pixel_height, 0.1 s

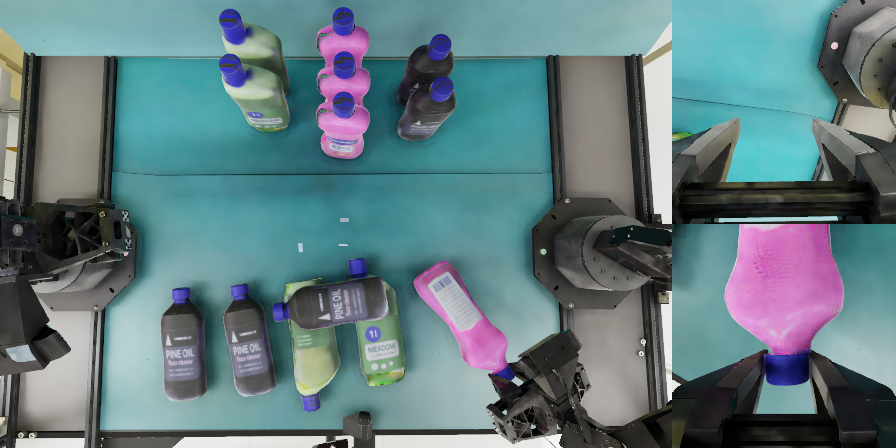R 279 630 -196, -27 95 15, 87 17 45, 28. L -290 459 15, 0 100 0, -99 0 -16, 55. Camera 701, 1 100 8, 100 -1 0

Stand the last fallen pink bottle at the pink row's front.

R508370147496508496472 L099243243500500500501
